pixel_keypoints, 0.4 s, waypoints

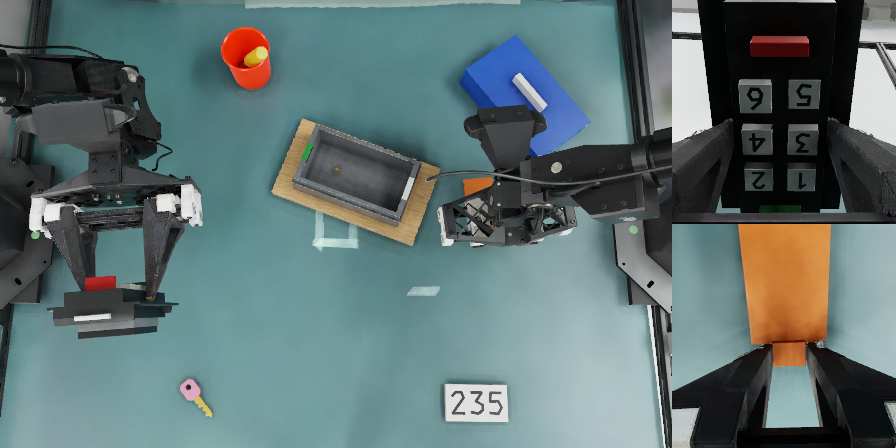R 199 15 767, 1 25 97, 100 -9 1, 17. L -201 62 551, 9 97 -23, -100 9 -3, 48. Camera 769, -1 -21 -98

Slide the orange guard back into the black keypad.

R690472459649512464664510465 L286418500274601501299597499
